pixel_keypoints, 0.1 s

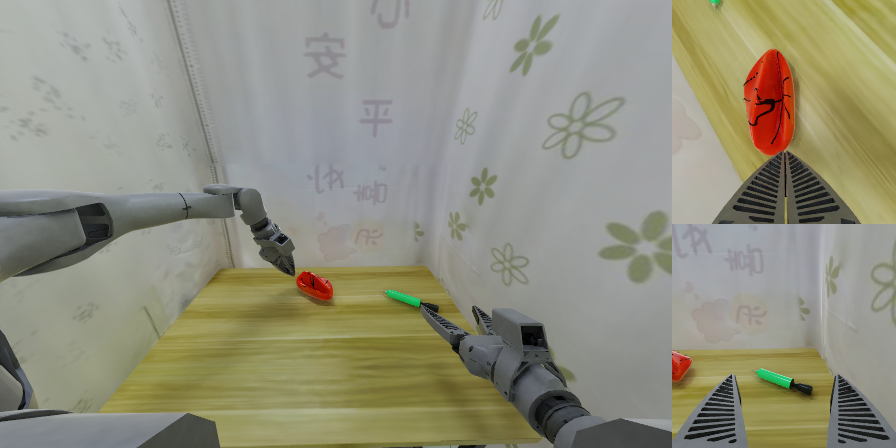R 284 217 485, 1 -11 99, 100 1 -1, 119. L -171 189 745, 27 78 57, -55 61 -57, 0. Base. Camera 593, 0 -89 -45

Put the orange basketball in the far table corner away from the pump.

R649681501 L443540496452581478463564510
